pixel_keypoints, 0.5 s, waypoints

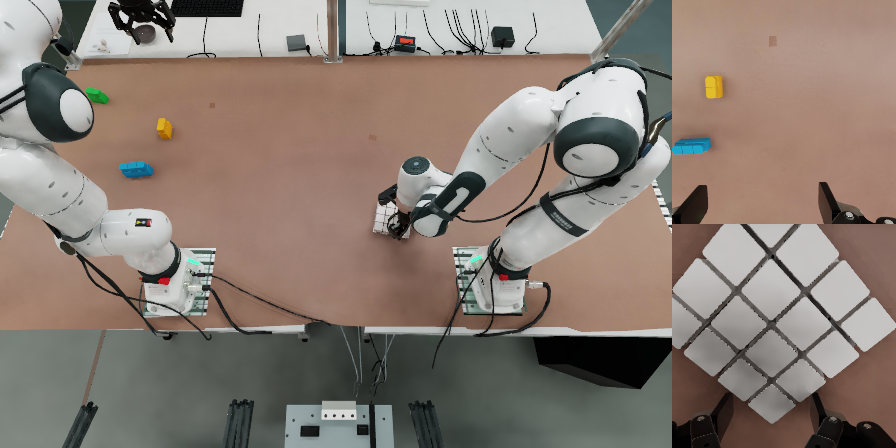R 246 30 1166, 10 52 85, 83 -51 21, 69. L -509 -513 941, 2 48 88, 100 -8 3, 89. Camera 1109, -1 -39 -92

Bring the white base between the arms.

R572485500568515506571510494 L298162500
